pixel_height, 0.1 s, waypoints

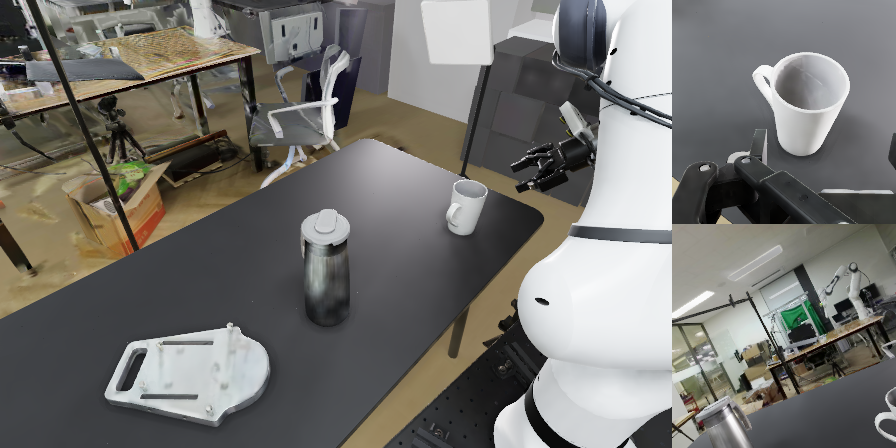R 429 522 811, -79 60 16, 20 0 98, 88. Camera 687, 0 63 77, 100 0 0

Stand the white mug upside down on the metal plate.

R515181160500499501499
